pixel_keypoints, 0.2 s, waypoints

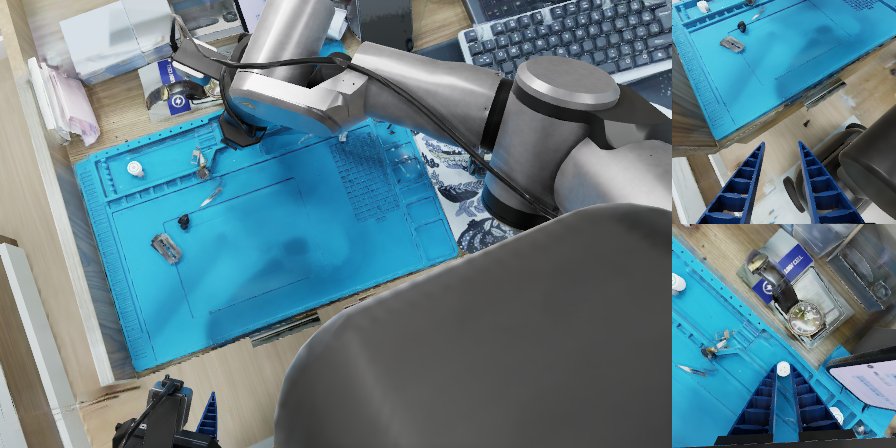R -115 -142 902, -25 6 97, 42 -89 17, 16. L -179 219 839, 14 -50 86, 98 20 -4, 40. Camera 884, 0 -18 -98

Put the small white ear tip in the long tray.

R429314505408370503424322506 L324868500384768500334753500
